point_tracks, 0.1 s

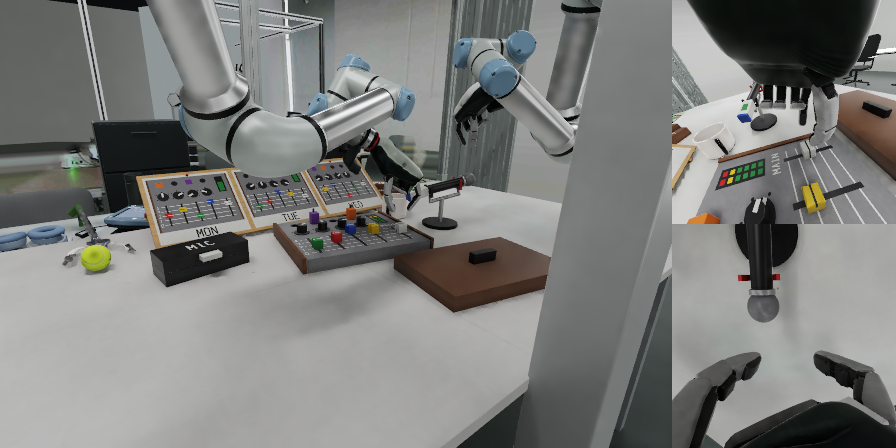R 462 -280 1250, 20 92 34, -18 -30 94, 47, tips 29 100 208, 30 160 208, 11 102 144, -14 105 142, -31 108 141. L 189 -46 1062, 0 95 31, 92 -12 36, 44, tips -31 94 213, -33 150 214, -14 98 148, 10 103 143, 26 109 141. Camera 398, 0 -95 -31
0: (466.4, 107.6, 1.210)
1: (474.2, 144.1, 1.219)
2: (464.1, 142.3, 1.281)
3: (0.029, 0.100, 0.208)
4: (0.030, 0.160, 0.208)
5: (0.011, 0.102, 0.144)
6: (-0.014, 0.105, 0.142)
7: (-0.031, 0.108, 0.141)
10: (402.4, 167.6, 1.025)
11: (409.3, 207.2, 1.073)
12: (390.6, 209.4, 1.050)
13: (-0.031, 0.094, 0.213)
14: (-0.033, 0.150, 0.214)
15: (-0.014, 0.098, 0.148)
16: (0.010, 0.103, 0.143)
17: (0.026, 0.109, 0.141)

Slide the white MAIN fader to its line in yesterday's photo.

0: (466.3, 107.6, 1.210)
1: (474.7, 144.2, 1.216)
2: (463.6, 142.2, 1.285)
3: (0.029, 0.101, 0.207)
10: (395.3, 144.7, 0.987)
11: (403.7, 186.8, 1.037)
12: (382.1, 188.7, 1.011)
13: (-0.030, 0.094, 0.213)
14: (-0.033, 0.149, 0.214)
